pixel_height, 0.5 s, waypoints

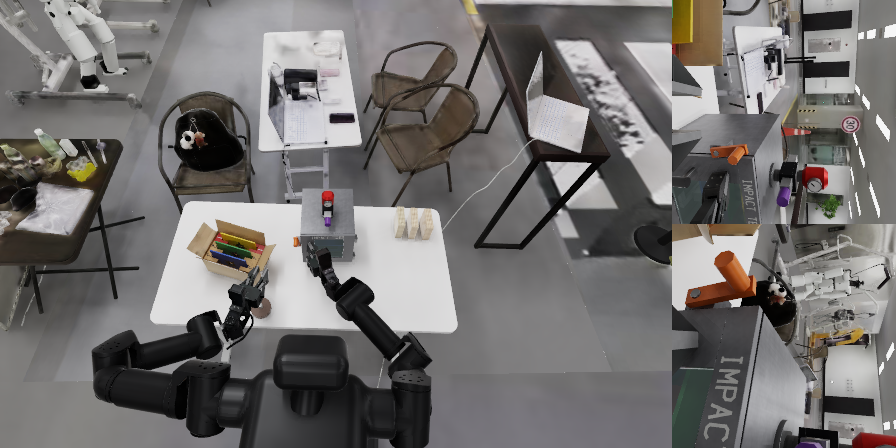R -71 1213 700, -43 21 88, 90 0 44, 0. L -234 1150 562, 30 11 95, 95 0 -30, 27. Camera 1380, 2 83 56, 100 -2 0

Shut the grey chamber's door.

R312248171500500500501 L263272226500499504501
